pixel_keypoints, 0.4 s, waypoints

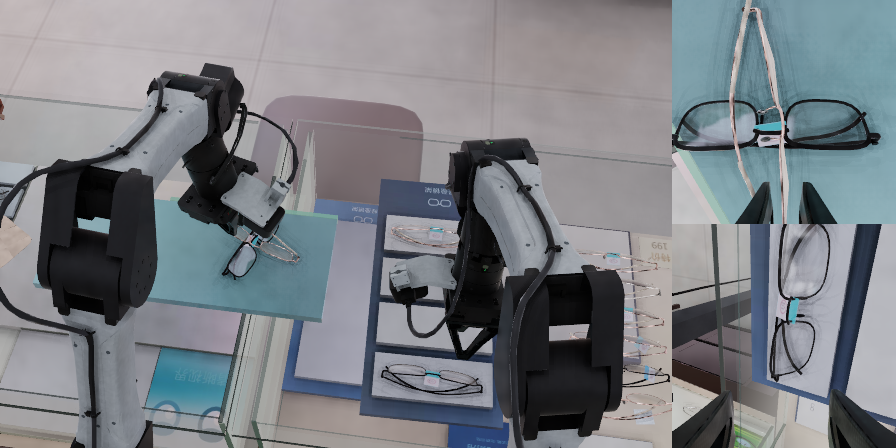R 156 140 939, -9 83 55, 4 -54 84, 48. L -144 -1 1069, 15 60 79, -49 74 -47, 16. Camera 976, 0 -54 -84

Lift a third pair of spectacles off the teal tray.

R644551500628693502622643498 L377424508394523505409491508
